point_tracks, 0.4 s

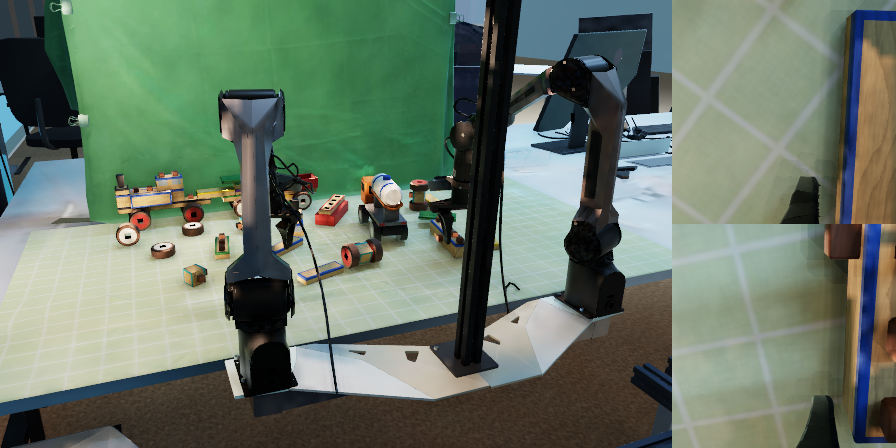R 274 24 1185, 1 94 35, 98 -7 17, 58. L -127 29 1196, 15 83 54, 82 21 -54, 58. Camera 499, 0 -93 -36
0: (465.9, 181.9, 1.143)
1: (444.7, 236.3, 1.179)
2: (478.7, 233.6, 1.192)
10: (266.2, 190.3, 1.131)
11: (291.8, 241.3, 1.175)
12: (264.8, 233.6, 1.217)

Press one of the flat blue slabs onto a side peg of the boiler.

0: (466.0, 189.6, 1.148)
1: (444.5, 243.2, 1.185)
2: (478.0, 240.7, 1.198)
10: (268.7, 197.8, 1.139)
11: (294.3, 248.0, 1.183)
12: (267.7, 240.2, 1.225)
